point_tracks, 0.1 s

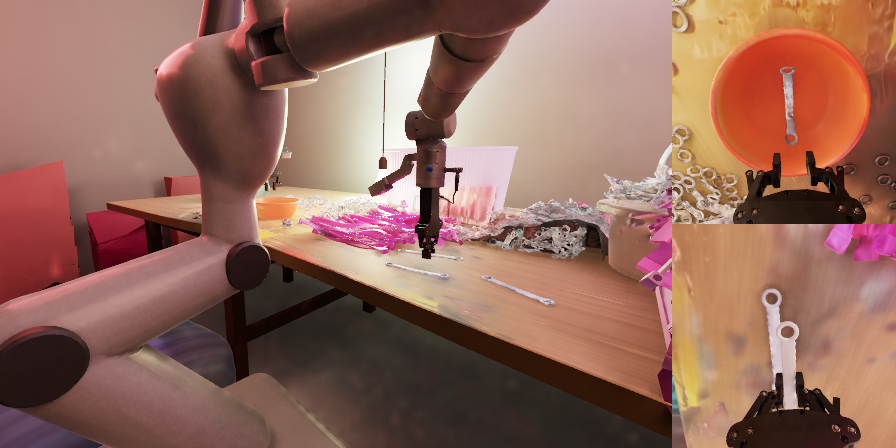R 194 57 704, 3 98 19, 60 -17 78, 13. L -264 -150 1352, 0 98 20, -78 13 -61, 28. Camera 244, 0 -98 -20
0: (429.8, 194.3, 0.682)
1: (425.4, 253.1, 0.691)
2: (431.5, 249.5, 0.717)
10: (269.3, 156.5, 1.327)
11: (265.1, 187.2, 1.337)
12: (275.8, 186.5, 1.366)

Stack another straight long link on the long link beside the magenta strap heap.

0: (417.2, 200.8, 0.688)
1: (414.3, 258.9, 0.698)
2: (419.5, 255.8, 0.719)
10: (269.3, 156.6, 1.327)
11: (265.1, 187.3, 1.337)
12: (275.9, 186.6, 1.367)
